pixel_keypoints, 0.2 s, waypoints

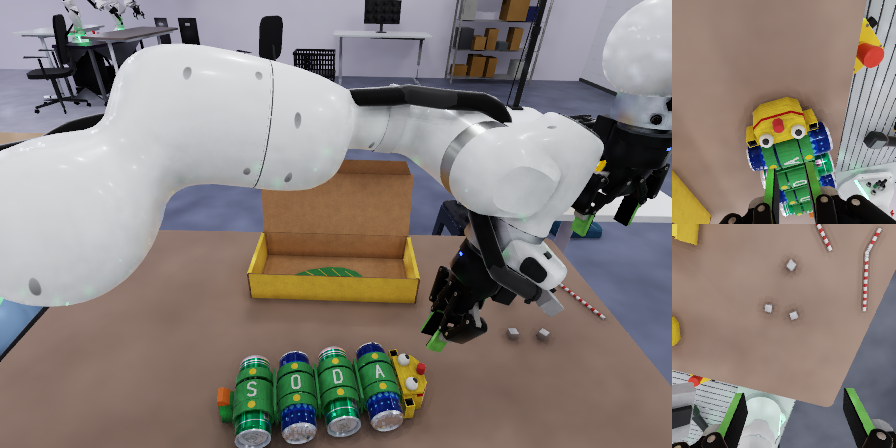R 418 6 596, -1 84 54, 95 -17 27, 88. L 151 172 581, -37 83 42, 4 47 -88, 30. Camera 595, 1 -84 -54

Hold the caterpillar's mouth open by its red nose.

R797401497737516496789499496 L639592512602692523593658511
